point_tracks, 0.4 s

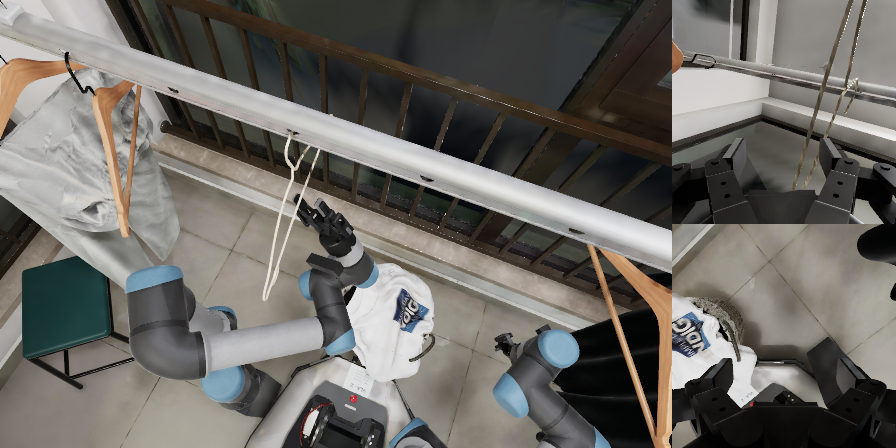R 456 371 1134, 1 42 91, 45 81 -38, 85. L -56 -44 903, -45 -60 -66, 72 18 -66, 60. Camera 1942, 0 -42 -91
0: (527.0, 358.5, 1.025)
1: (497.4, 346.4, 1.154)
2: (521.1, 383.7, 1.114)
10: (335.3, 236.0, 0.982)
11: (322.6, 205.9, 0.877)
12: (296.6, 200.1, 0.930)

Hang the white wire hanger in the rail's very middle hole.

0: (526.9, 358.6, 1.025)
1: (497.3, 346.5, 1.154)
2: (521.1, 383.7, 1.114)
10: (342.1, 249.4, 0.971)
11: (333.2, 226.0, 0.858)
12: (300.9, 223.7, 0.900)
